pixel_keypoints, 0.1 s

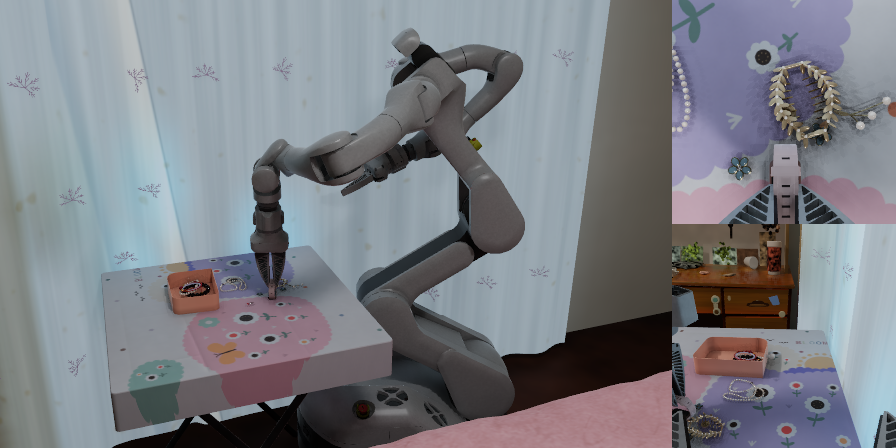R 3 -119 2073, -88 43 -18, -35 -34 87, 119. L -180 161 1871, 0 87 50, 100 -2 4, 12. Base. Camera 844, 0 -94 -34

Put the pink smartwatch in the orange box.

R534419500509453500493434500 L435520496441574496433575497 B500500500
